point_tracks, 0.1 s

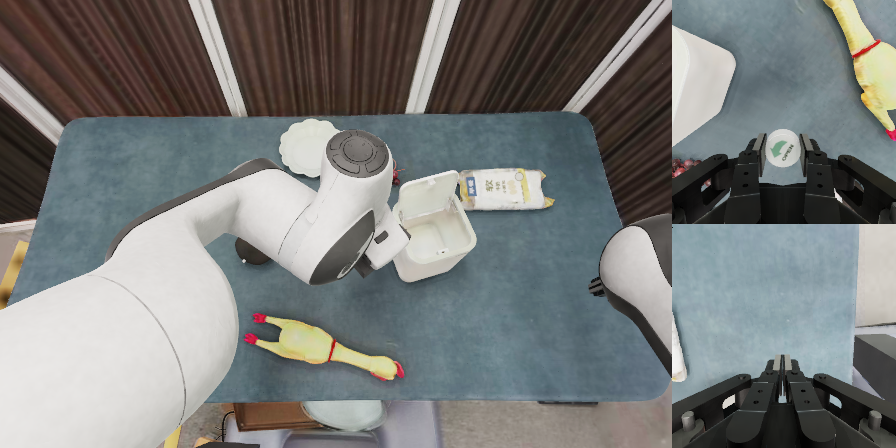R 420 99 621, 0 39 92, -6 92 -39, 1. L 28 48 726, 1 38 92, -77 59 -23, 29. Camera 872, -1 -39 -92
0: (659.1, 264.7, 0.510)
1: (600.4, 280.4, 0.625)
2: (603.1, 293.6, 0.617)
10: (352.8, 225.4, 0.615)
11: (340.8, 258.1, 0.720)
12: (361.1, 242.1, 0.732)

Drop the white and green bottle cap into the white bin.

0: (659.1, 264.6, 0.510)
1: (600.5, 280.7, 0.625)
2: (603.1, 293.2, 0.617)
10: (363.0, 219.5, 0.613)
11: (354.8, 248.9, 0.721)
12: (363.3, 242.4, 0.726)
